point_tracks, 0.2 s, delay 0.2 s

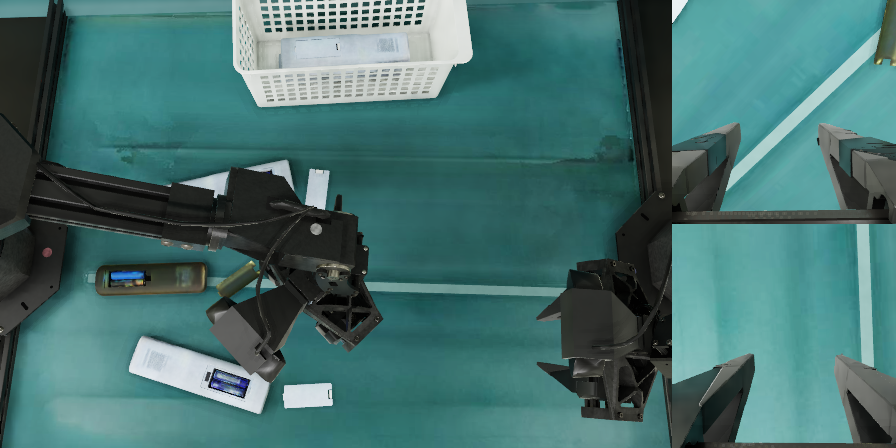R 228 128 658, -50 19 84, 7 -96 26, 39. L -32 87 705, -16 34 93, -69 -71 15, 40. Camera 809, 0 -26 -96
0: (649.7, 338.1, 0.557)
1: (546.4, 369.7, 0.650)
2: (545.5, 314.3, 0.666)
10: (322.9, 270.8, 0.594)
11: (291.1, 280.0, 0.709)
12: (326.5, 317.8, 0.700)

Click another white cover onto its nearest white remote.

0: (656.4, 324.9, 0.564)
1: (551.7, 358.5, 0.656)
2: (549.7, 303.2, 0.671)
10: (335.0, 338.0, 0.596)
11: (302.4, 329.1, 0.713)
12: (322.8, 376.9, 0.701)
